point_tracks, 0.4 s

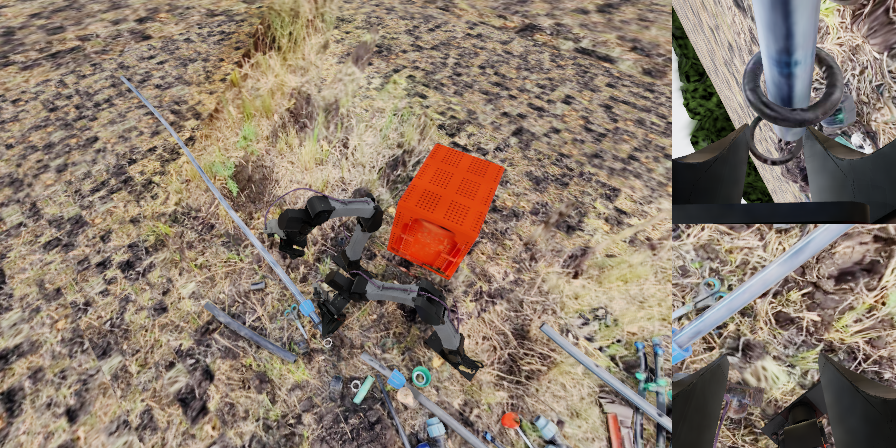R -167 96 1195, -58 52 63, -9 -81 58, 68. L -36 402 1167, -63 77 4, 43 31 85, 39. Camera 1324, 0 -59 -81
0: (308.5, 233.7, 1.120)
1: (292.1, 259.5, 1.170)
2: (291.9, 239.7, 1.221)
10: (346.8, 307.8, 1.162)
11: (329.8, 332.6, 1.192)
12: (322.6, 332.4, 1.142)

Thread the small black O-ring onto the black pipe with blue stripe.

0: (308.5, 233.7, 1.119)
1: (292.1, 259.6, 1.170)
2: (291.9, 239.6, 1.221)
10: (344.8, 306.3, 1.177)
11: (325.0, 329.6, 1.194)
12: (322.6, 329.7, 1.177)
